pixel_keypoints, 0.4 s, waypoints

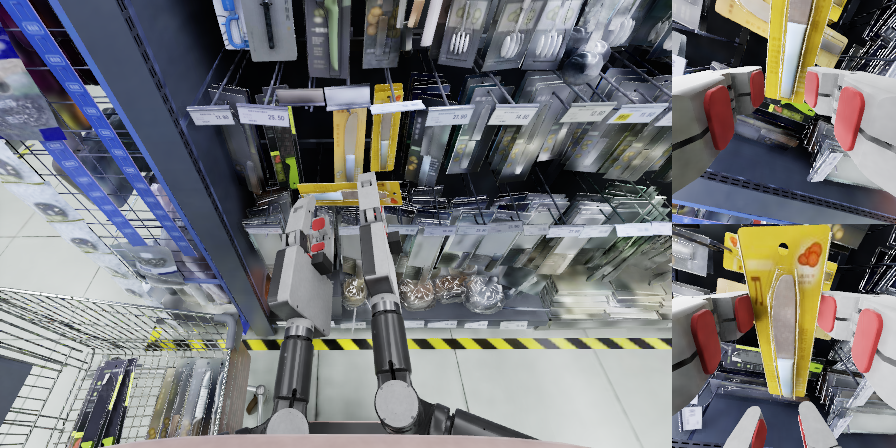R 77 -71 701, -1 -74 67, 25 65 72, 62. L -49 -29 705, 4 -74 67, 40 63 67, 49. Base. Camera 1461, -2 -64 -77

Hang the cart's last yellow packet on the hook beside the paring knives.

R542507501531427505539463496 L445559477464512488438485501 B500500500
